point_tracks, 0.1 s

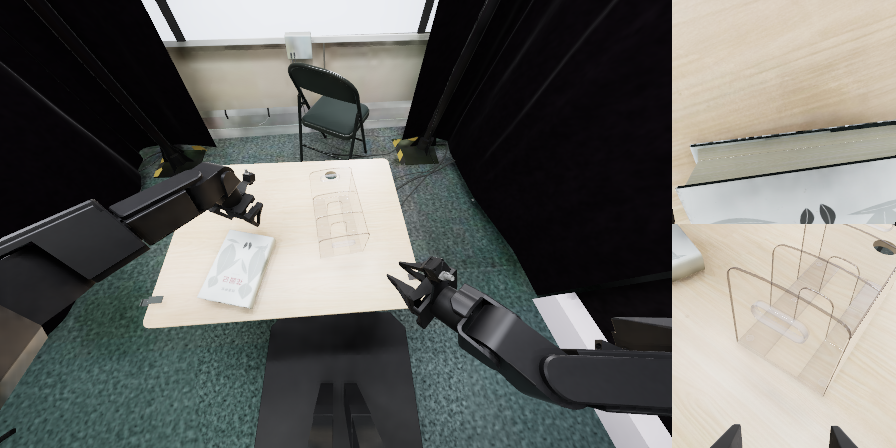R 126 99 407, -57 -34 75, 73 -62 27, 35. L -279 -14 608, 1 57 82, 96 24 -17, 88. Base. Camera 621, 1 -48 -88
0: (458.6, 311.9, 0.317)
1: (389.1, 282.0, 0.400)
2: (406.7, 263.5, 0.415)
10: (226.0, 191.8, 0.509)
11: (260.0, 223.6, 0.598)
12: (228.6, 215.3, 0.617)
base: (0.000, 0.000, 0.000)

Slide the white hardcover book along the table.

0: (468.9, 331.3, 0.309)
1: (397.7, 288.1, 0.386)
2: (417.9, 271.7, 0.402)
10: (233.4, 192.1, 0.527)
11: (264.6, 223.4, 0.618)
12: (231.2, 217.8, 0.627)
